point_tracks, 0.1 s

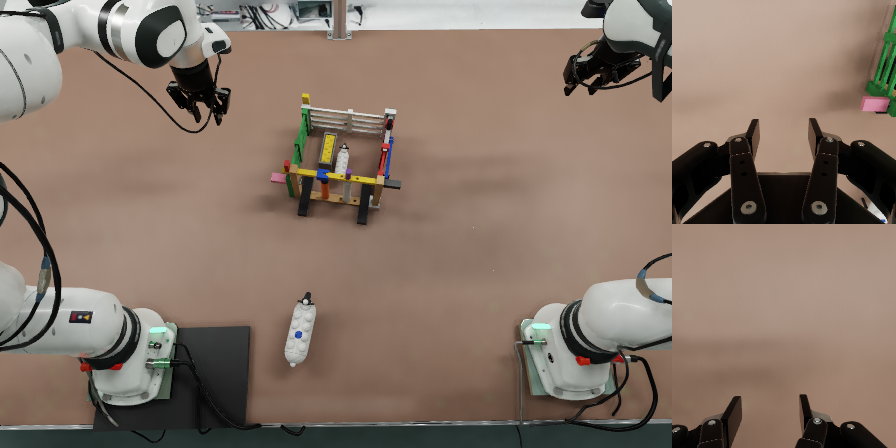R 545 -300 894, -1 34 94, 100 -2 2, 52. L -304 -251 954, -3 50 87, 99 15 -5, 48. Camera 1055, 0 -34 -94
0: (616.1, 49.4, 0.781)
1: (564.3, 90.1, 0.893)
2: (596.1, 89.5, 0.894)
10: (194.3, 77.9, 0.850)
11: (222.2, 120.8, 0.952)
12: (194.6, 117.0, 0.956)

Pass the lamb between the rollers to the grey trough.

0: (616.1, 49.4, 0.781)
1: (564.2, 90.0, 0.893)
2: (596.2, 89.5, 0.894)
10: (195.3, 78.1, 0.852)
11: (222.9, 121.0, 0.954)
12: (195.4, 117.2, 0.958)
